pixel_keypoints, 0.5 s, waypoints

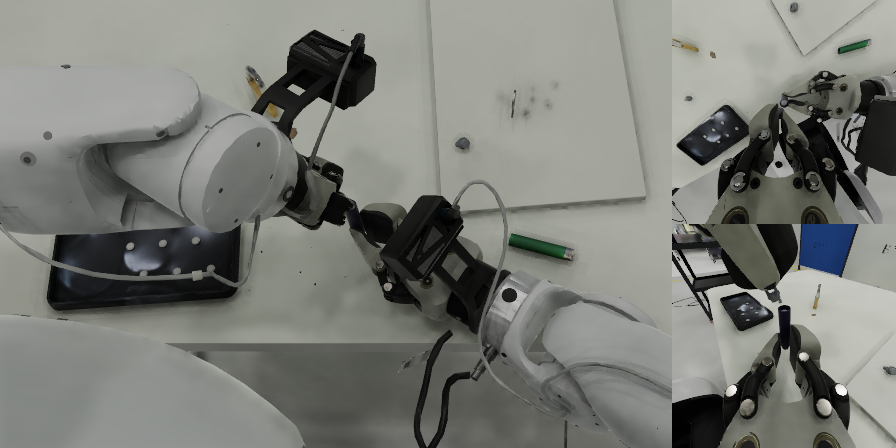R 26 5 899, -80 -46 39, 58 -77 29, 12. L -4 -21 841, 38 11 92, 80 45 -39, 2. Camera 860, -17 -46 -87

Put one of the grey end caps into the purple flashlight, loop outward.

R635600500521520502533496498 L448429503513466504497453502
